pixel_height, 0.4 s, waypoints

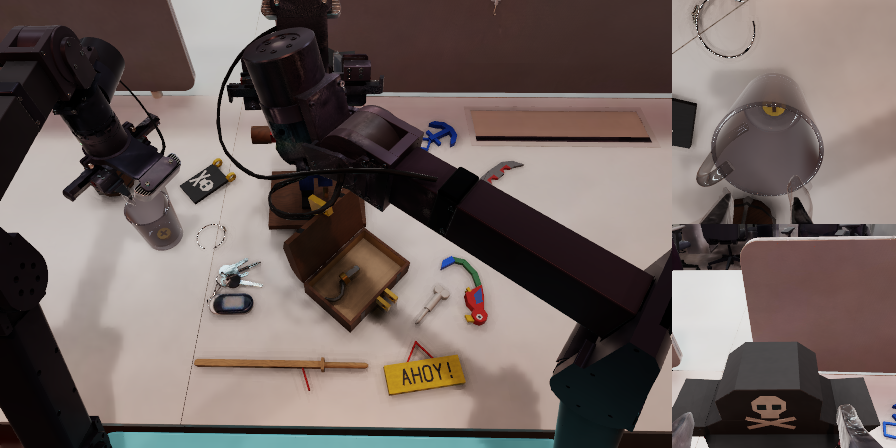R -40 345 462, -5 25 97, 100 2 5, 68. L -319 542 422, 0 100 0, -51 0 -86, 28. Camera 690, -1 84 54, 100 1 0

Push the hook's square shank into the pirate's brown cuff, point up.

R306065344499501499501 L134187149500500500499
